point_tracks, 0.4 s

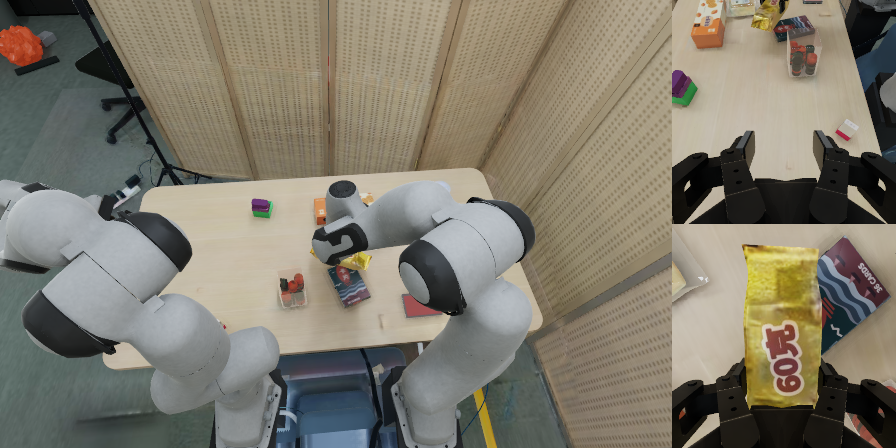R 14 94 1162, -1 56 83, -31 79 -53, 53. L -497 54 959, 67 35 66, 9 84 -54, 51. Camera 1131, 2 -55 -84
0: (340.9, 233.1, 1.062)
1: (343.7, 243.7, 1.181)
2: (336.8, 262.2, 1.142)
10: (103.3, 228.9, 0.880)
11: (149.5, 255.7, 0.940)
12: (154.5, 233.0, 0.978)

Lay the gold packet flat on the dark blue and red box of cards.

0: (350.4, 254.0, 1.046)
1: (351.9, 262.1, 1.165)
2: (345.2, 281.4, 1.128)
10: (103.3, 228.9, 0.880)
11: (149.4, 255.8, 0.940)
12: (154.5, 233.0, 0.978)
